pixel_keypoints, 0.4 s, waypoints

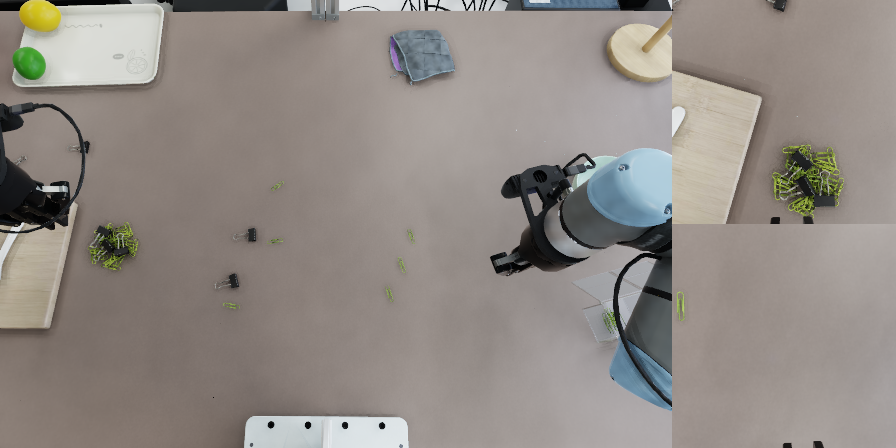R 293 70 710, -1 34 94, 97 -24 9, 18. L -444 -7 682, -1 34 94, 97 -24 9, 18. Camera 785, 1 -34 -94

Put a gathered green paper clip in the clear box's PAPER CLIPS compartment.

R600487587577526574594519573 L166447500232489500211497500
